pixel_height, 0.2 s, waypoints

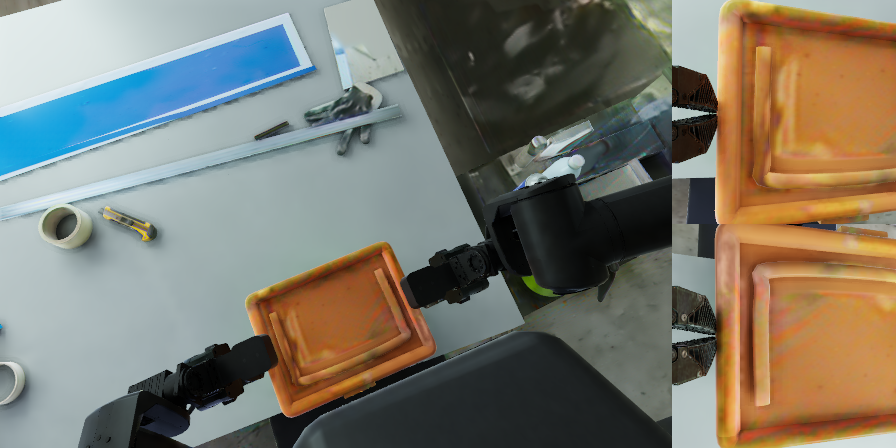R 151 813 104, -30 95 -10, -38 -3 92, 3. L -139 812 -14, 30 94 16, 39 3 -92, 2. Camera 986, 0 96 28, 100 0 0

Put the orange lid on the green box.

R417294176499499502499 L258361175500501499499
